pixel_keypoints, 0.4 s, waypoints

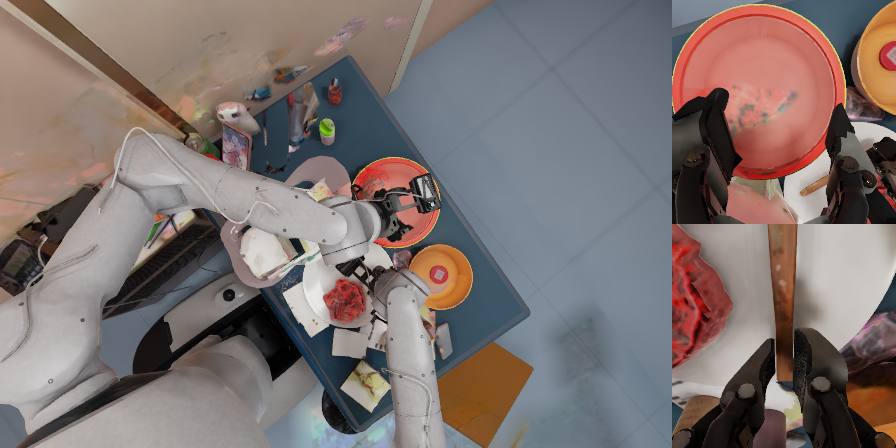R 112 146 896, -7 1 100, 65 -76 5, 12. L 146 -26 739, 58 -15 80, 33 94 -5, 64. Camera 951, 0 -6 -100

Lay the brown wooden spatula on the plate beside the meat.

R550589528538581524543574524 L540494500572511500559454500
